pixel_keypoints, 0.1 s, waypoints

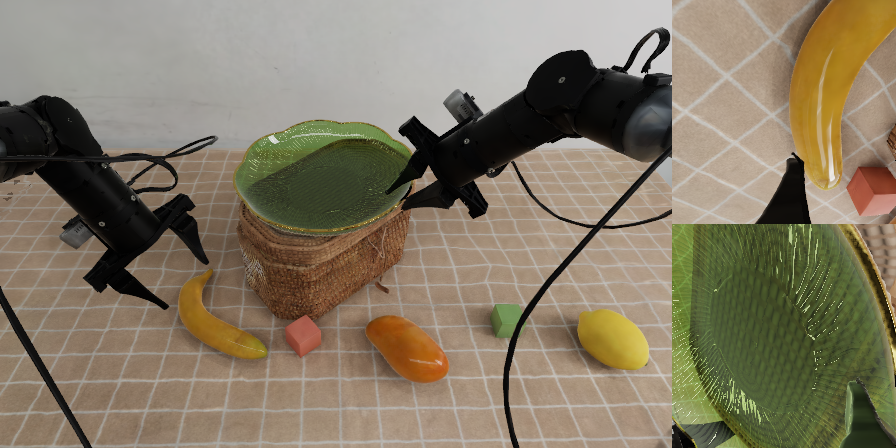R 89 -41 545, -59 36 72, 68 71 20, 26. L -202 68 533, 36 70 62, 59 -68 43, 67. Camera 516, 1 -74 -67

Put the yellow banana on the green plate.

R655377478564430482586465481 L290503539373563530326633536
